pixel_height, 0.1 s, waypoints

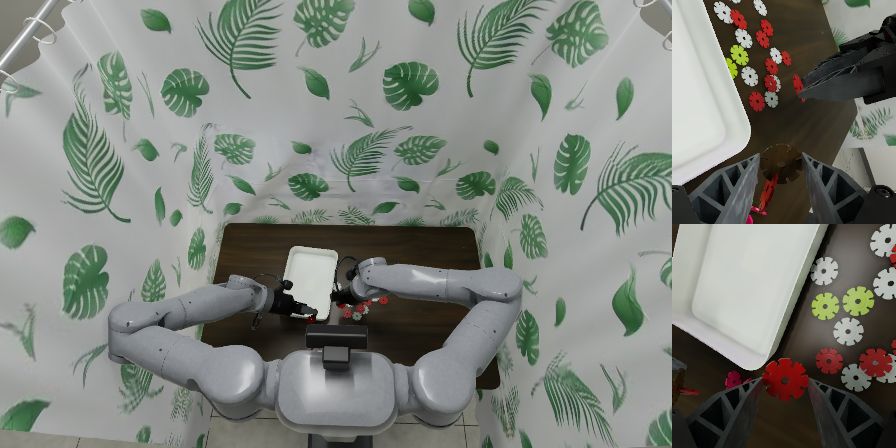R 4 1213 435, -36 93 4, 91 34 24, 31. L -92 1204 400, 81 59 -2, 53 -74 -40, 31. Camera 1320, -1 85 52, 100 1 0

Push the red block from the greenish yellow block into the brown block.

R339308115500500501490 L312313116500500500493
